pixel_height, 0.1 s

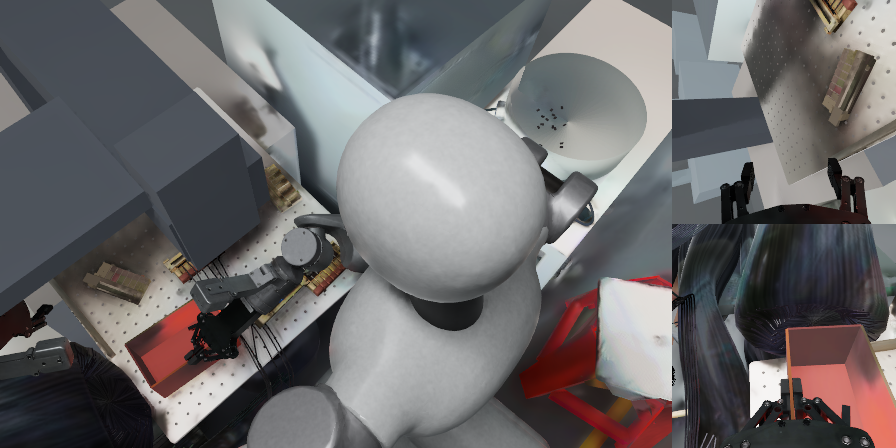R -230 965 246, -73 41 -55, -61 0 80, 3. L -489 920 340, 19 52 83, 10 83 -54, 70. Camera 1085, 0 89 45, 100 0 0

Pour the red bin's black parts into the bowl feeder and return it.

R194357121500500500497 L035292165500500500501
